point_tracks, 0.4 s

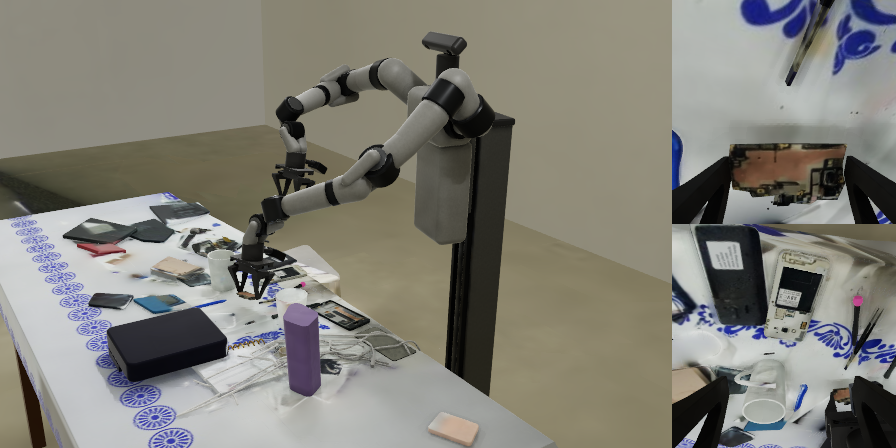R -129 -74 2069, -13 97 22, 67 25 -70, 74. L -227 178 1889, -10 97 21, 77 21 -61, 65. Camera 865, 0 -94 -34
0: (296.0, 156.7, 2.043)
1: (280.9, 194.5, 2.102)
2: (301.5, 201.7, 2.036)
10: (252.9, 247.5, 1.864)
11: (260.9, 296.2, 1.864)
12: (238.3, 287.5, 1.915)

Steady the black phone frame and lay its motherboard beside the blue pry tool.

0: (296.6, 154.5, 2.045)
1: (280.5, 191.7, 2.104)
2: (301.4, 199.7, 2.039)
10: (250.7, 258.1, 1.884)
11: (256.7, 305.7, 1.887)
12: (237.4, 297.6, 1.932)
